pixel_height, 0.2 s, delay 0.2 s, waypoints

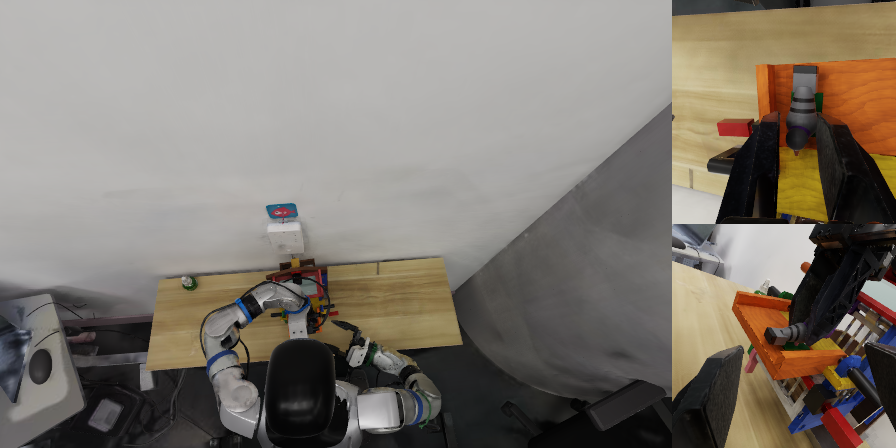R 4 1053 155, -92 -5 39, 36 -49 79, 64. L -52 1055 189, 31 93 -18, -95 31 -3, 17. Camera 1205, 2 90 43, 100 -2 0

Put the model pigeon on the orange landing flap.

R330334153500499500501 L311321150501499500515
